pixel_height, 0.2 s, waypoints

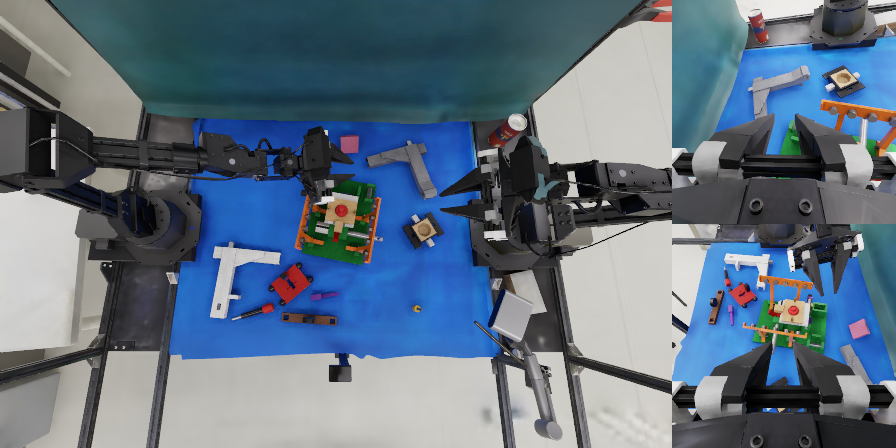R 216 501 148, -81 58 3, 3 -1 100, 23. L 45 597 253, 88 45 17, 11 17 -98, 23. Camera 801, 2 98 21, 100 -2 0

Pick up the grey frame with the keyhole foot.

R447202300500500500499 L366156191494490518501
